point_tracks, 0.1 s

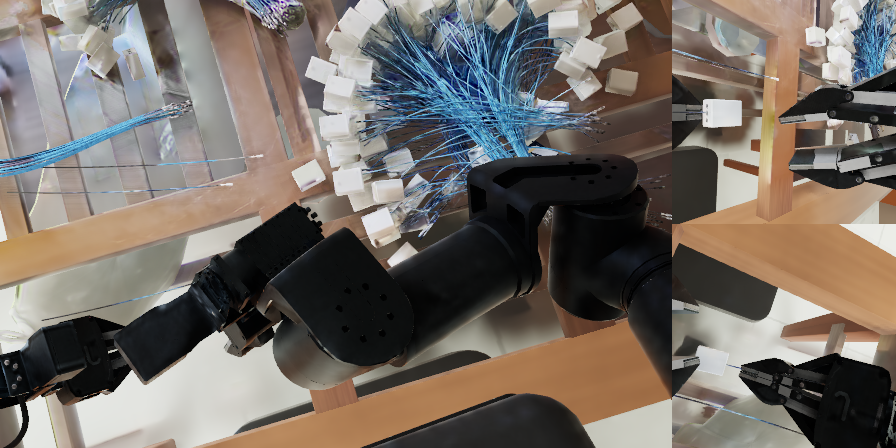R -115 107 819, -27 38 88, -61 -78 16, 33. L -196 126 876, 78 -19 60, 35 92 -16, 1. Camera 909, 0 -17 -98
0: (245.6, 290.0, 0.713)
1: (241.4, 345.5, 0.815)
2: (212.0, 305.2, 0.824)
10: (56.5, 367.5, 0.803)
11: (165.1, 344.6, 0.874)
12: (159.4, 327.2, 0.878)

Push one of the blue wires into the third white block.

0: (273.5, 275.3, 0.706)
1: (276.5, 333.9, 0.809)
2: (237.6, 301.4, 0.815)
10: (56.8, 368.3, 0.803)
11: (167.4, 350.0, 0.872)
12: (158.5, 323.1, 0.877)
